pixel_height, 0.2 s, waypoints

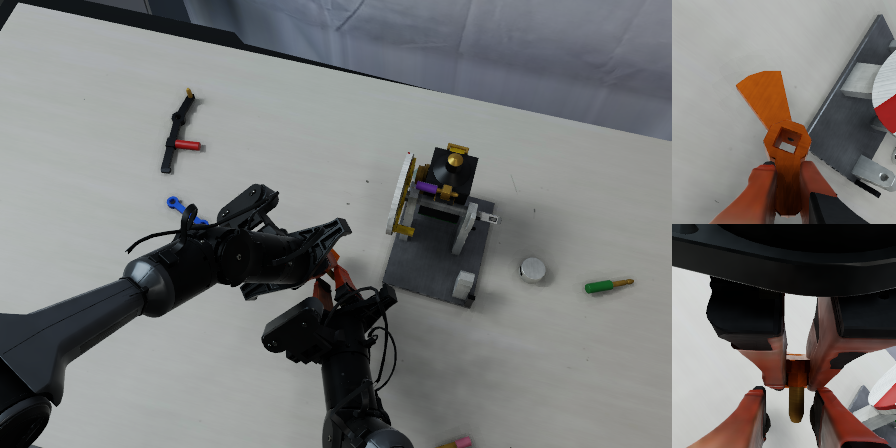R -5 804 292, -13 36 92, 77 -55 32, 26. L -18 796 317, 48 83 28, 76 -56 33, 13. Camera 895, 0 91 42, 100 0 0

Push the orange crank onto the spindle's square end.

R332282091500500500474 L322263099500500500487
